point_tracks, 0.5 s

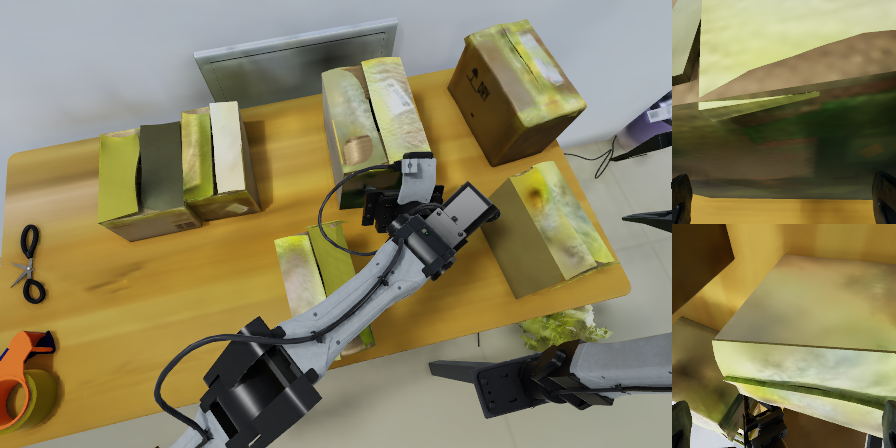R 442 -56 552, -46 7 88, 25 97 5, 90. L 99 -63 660, -22 -55 81, 98 -8 21, 90. Camera 709, 0 -34 -94
0: (742.7, 171.4, 0.446)
1: (620.5, 151.5, 0.549)
2: (635.2, 222.0, 0.555)
10: (417.0, 225.8, 0.563)
11: (419.0, 187.4, 0.671)
12: (361.6, 191.0, 0.648)

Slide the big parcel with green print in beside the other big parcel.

0: (742.8, 173.5, 0.447)
1: (620.9, 153.2, 0.551)
2: (635.3, 224.0, 0.556)
10: (408.1, 200.4, 0.582)
11: (411.0, 169.1, 0.693)
12: (355.5, 170.5, 0.669)
